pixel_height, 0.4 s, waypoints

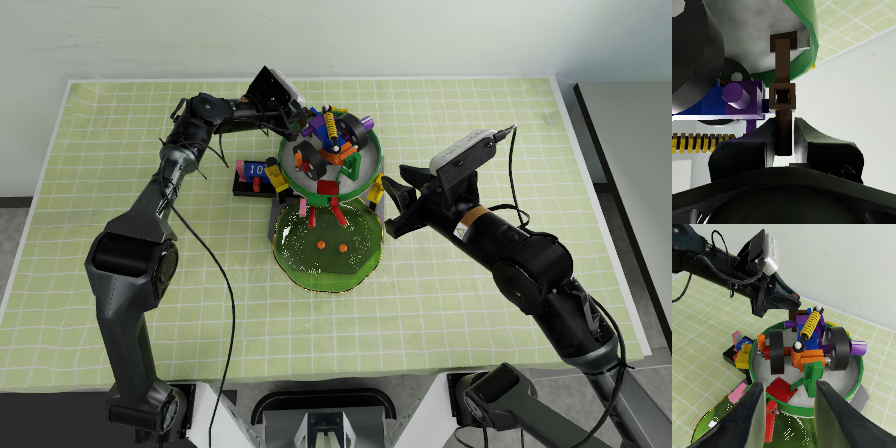R 104 491 292, -52 44 73, 81 -1 58, 25. L -54 647 542, 68 52 52, -60 -1 80, 13. Camera 868, 3 91 41, 100 -3 0

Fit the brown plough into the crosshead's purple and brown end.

R398179377500500500501 L303108221502498496487
